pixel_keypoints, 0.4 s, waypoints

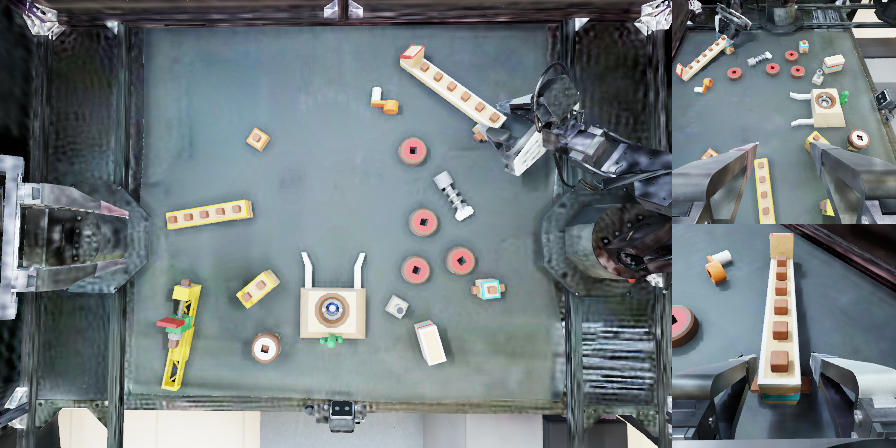R 286 -186 645, -56 -51 65, 68 -73 2, 43. L -242 15 398, 80 5 60, -3 100 -4, 43. Camera 700, -2 -4 -100

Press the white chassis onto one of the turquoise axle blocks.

R725381499657349499664337498 L134516499279567499282475500
